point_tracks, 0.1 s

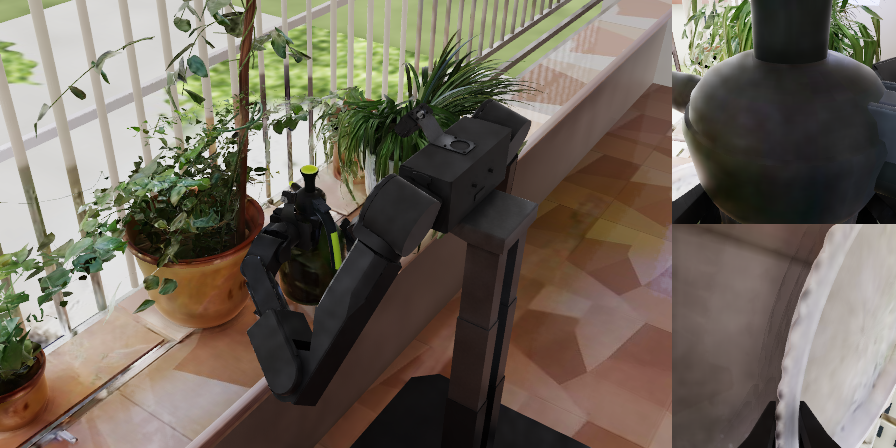R -11 74 2101, -66 44 60, -66 -73 -19, 11. L -60 -20 1761, 48 -44 75, 88 26 -41, 64. Camera 1268, 0 -83 -56
0: (361.9, 231.9, 2.028)
1: (335.8, 255.0, 2.104)
2: (328.4, 246.9, 2.098)
10: (282.1, 239.1, 1.671)
11: (325.7, 219.9, 1.744)
12: (294.5, 210.7, 1.778)

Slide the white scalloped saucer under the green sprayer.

0: (371.4, 228.5, 2.015)
1: (342.2, 249.1, 2.089)
2: (337.6, 243.7, 2.084)
10: (282.1, 239.2, 1.671)
11: (318.0, 217.6, 1.753)
12: (302.0, 212.9, 1.770)
